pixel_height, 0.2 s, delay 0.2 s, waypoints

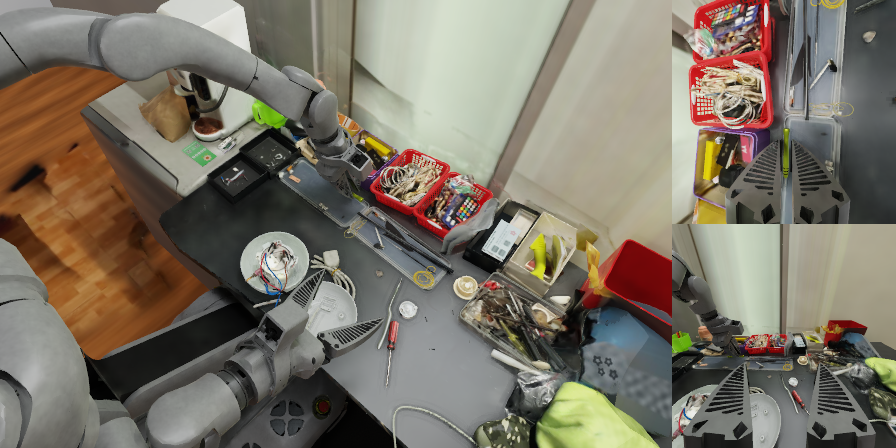R 27 715 331, 63 37 68, 74 -2 -67, 119. L 48 924 726, 26 96 12, -62 27 -74, 17. Camera 955, 1 83 56, 100 -1 0

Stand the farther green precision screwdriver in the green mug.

R349299239500500500501 L352192023500500501499
